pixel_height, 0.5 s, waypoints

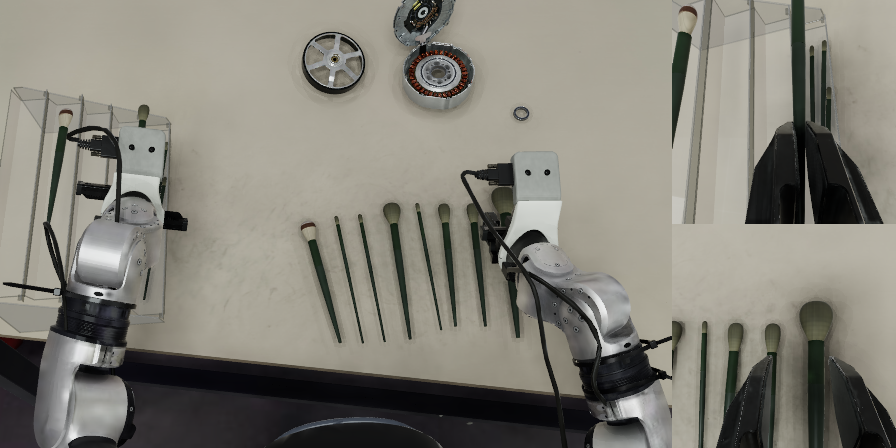R 178 789 392, -6 65 76, 100 6 3, 35. L -249 764 424, -22 68 70, 96 29 1, 6. Camera 849, -2 90 44, 100 2 0

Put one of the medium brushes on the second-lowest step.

R517221053497505493501 L123184085498495510494
